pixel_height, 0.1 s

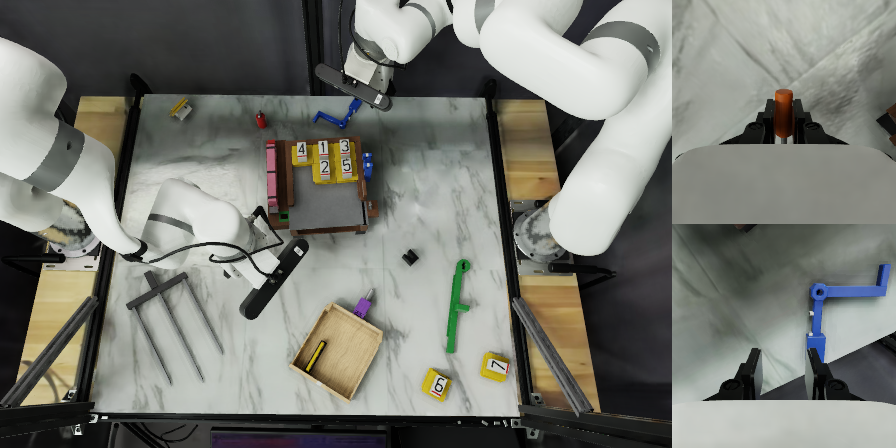R 73 901 639, 0 100 -1, -86 1 50, 35. L -188 941 245, 0 100 0, 62 0 78, 15. Camera 991, 0 94 33, 100 0 0

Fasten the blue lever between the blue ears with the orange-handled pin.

R360089073500501500501 L250262050500500500485
